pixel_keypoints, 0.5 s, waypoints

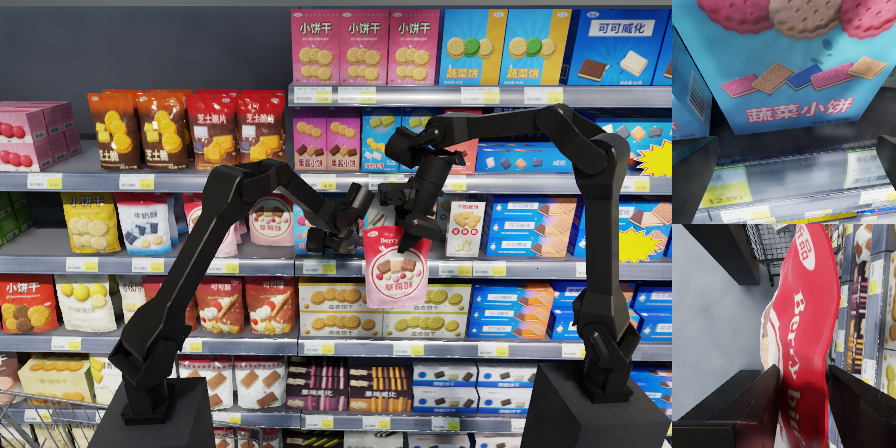R 129 43 904, -33 88 34, -4 -37 93, 21. L 32 67 1140, 10 30 95, 99 7 -13, 86. Camera 538, 0 -92 -39

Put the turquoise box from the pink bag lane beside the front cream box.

R588451500566538504563527496 L510517512534538512492535511
